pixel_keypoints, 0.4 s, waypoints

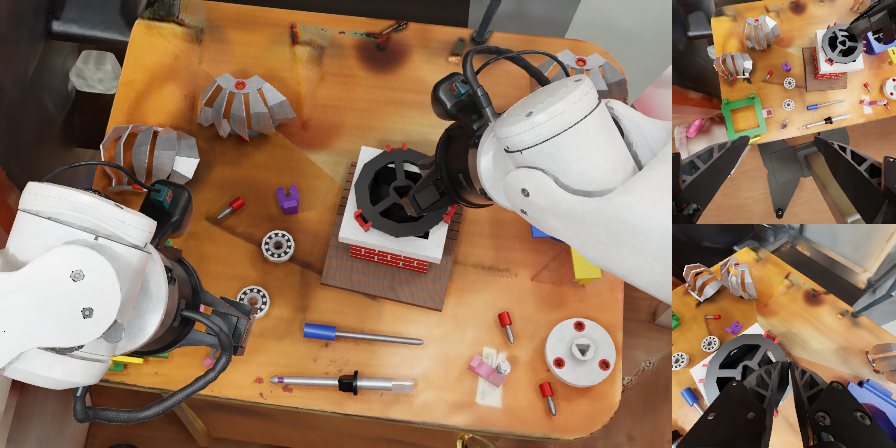R 98 -52 912, -30 -4 95, 81 -54 23, 13. L -126 70 767, 12 14 98, 94 30 -16, 82. Camera 924, 0 -39 -92

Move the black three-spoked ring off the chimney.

R667386465601400471618384468 L297614500
